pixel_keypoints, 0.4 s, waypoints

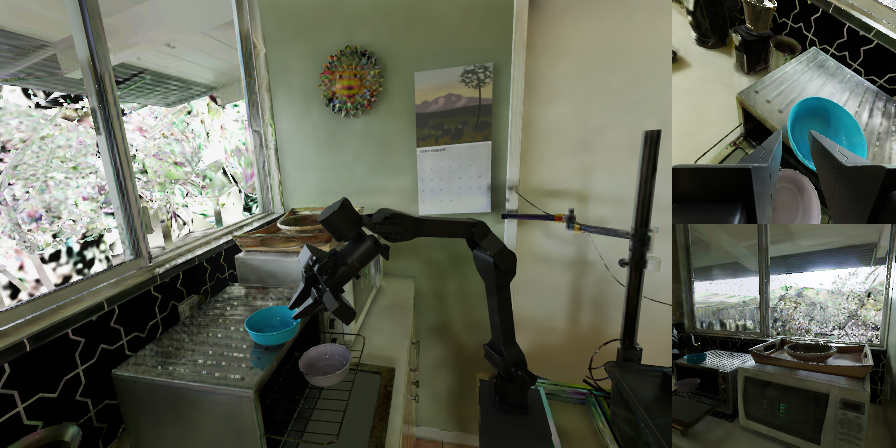R -76 164 619, -74 67 -2, -39 -41 82, 24. Camera 624, -7 -97 -22

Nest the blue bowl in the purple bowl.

R491599504447672507442651500
